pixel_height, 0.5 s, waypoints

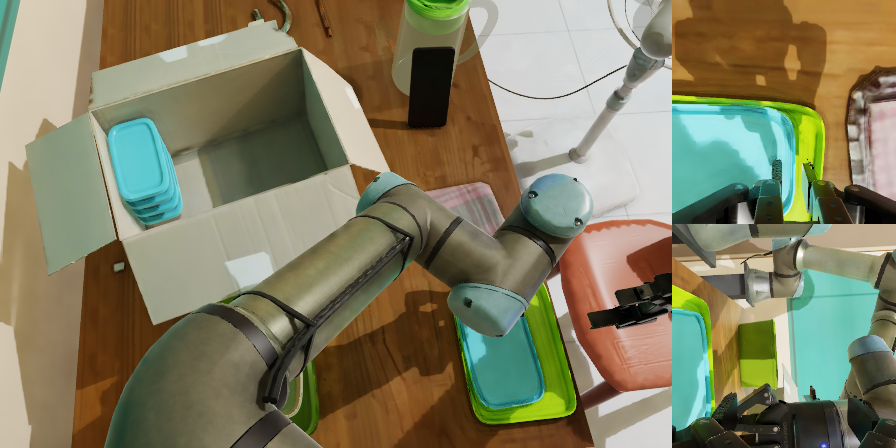R 373 756 214, -98 0 -17, -2 -100 7, 88. L 250 866 276, 0 100 0, -15 0 99, 18. Camera 901, 0 91 42, 100 0 0

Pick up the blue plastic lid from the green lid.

R603310145507500501500 L488295021500500500499
